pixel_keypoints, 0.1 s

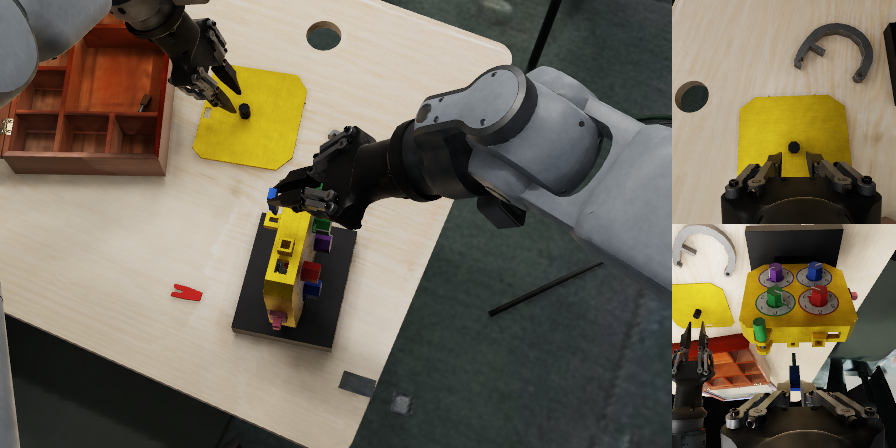R -57 -27 854, -70 14 70, -21 90 -39, 12. L -132 -160 1127, 37 42 83, -18 91 -38, 28. Camera 1015, 0 -39 -92

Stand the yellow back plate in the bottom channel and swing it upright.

R530426500444445497439472503 L354238503397345502406294504
